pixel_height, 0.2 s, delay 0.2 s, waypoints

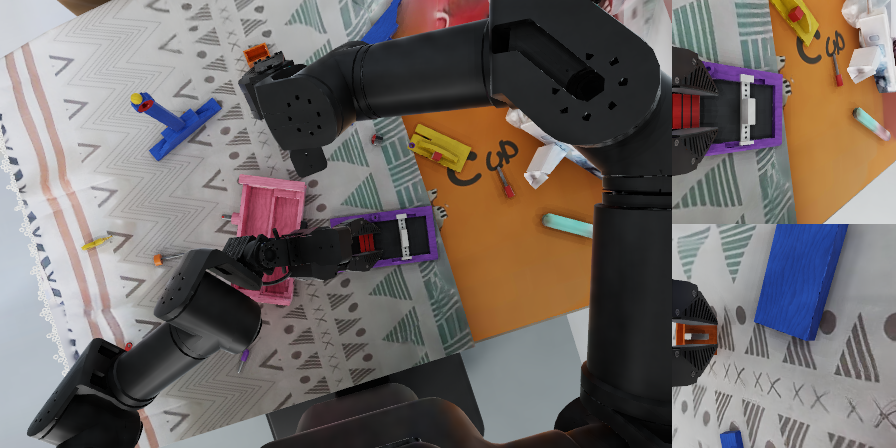R -116 769 261, -20 86 48, -92 0 -39, 19. L 71 780 -37, 70 71 9, 13 0 -99, 32. Camera 808, 1 100 -1, 100 -1 0

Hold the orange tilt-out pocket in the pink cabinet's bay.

R265072029499500500481 L372243027500499499468
